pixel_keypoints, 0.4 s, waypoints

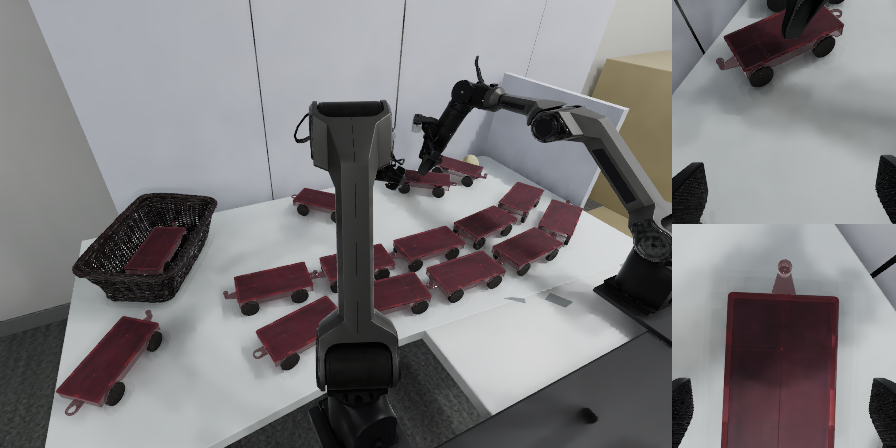R 254 -178 1073, -37 70 61, 22 -58 79, 93. L 118 -120 889, 49 14 86, 74 44 -50, 91. Camera 569, 0 -81 -58

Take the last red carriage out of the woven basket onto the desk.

R606355498581420495584394501 L503407485542443493509419487
